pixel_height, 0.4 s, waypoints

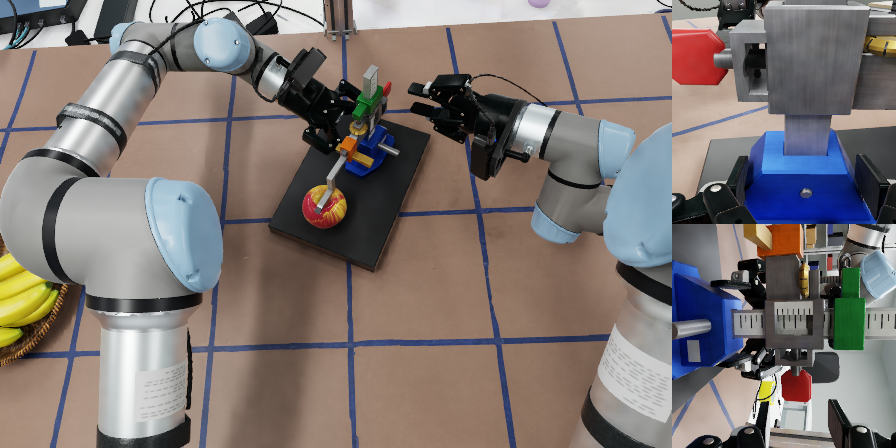R 102 645 521, -85 19 49, -16 -98 10, 44. L 19 729 503, 82 31 -48, -51 -1 -86, 75. Camera 808, -5 91 41, 100 5 0

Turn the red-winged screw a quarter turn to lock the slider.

R416099164500500501499 L367138079501500500465
